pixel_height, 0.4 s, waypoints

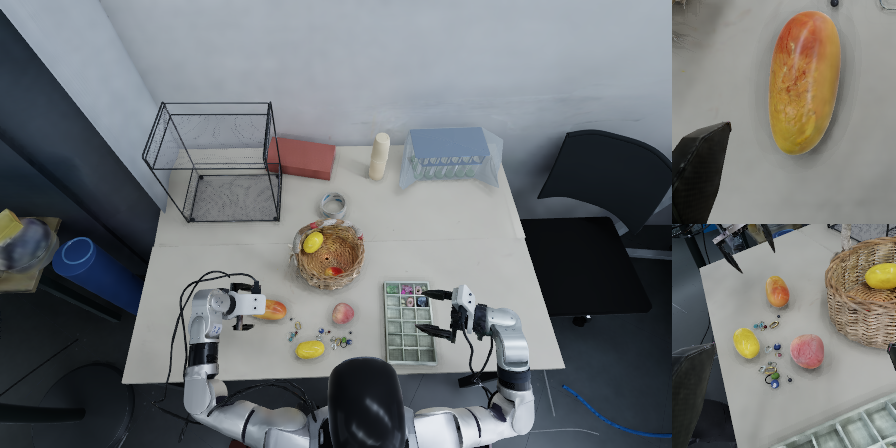R 208 818 225, -93 26 26, 32 25 91, 82. L -204 947 265, 38 90 20, 0 21 -98, 82. Camera 1056, 1 88 48, 100 -1 0

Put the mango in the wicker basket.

L260300105498500499500
